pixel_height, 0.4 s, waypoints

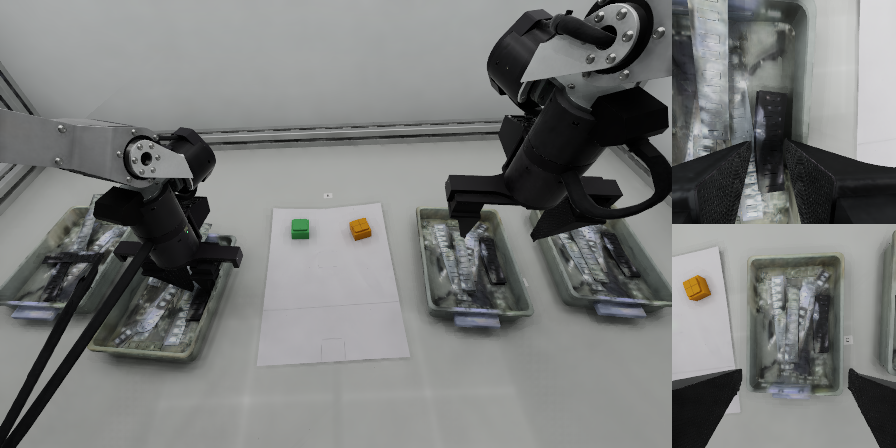R 197 309 273, 1 99 17, 100 0 -8, 87. L -217 420 270, 0 100 1, 100 0 -8, 30. Camera 456, -2 73 68, 100 3 0

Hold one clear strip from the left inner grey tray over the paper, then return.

R500231148500500500501 L199286036500500500499
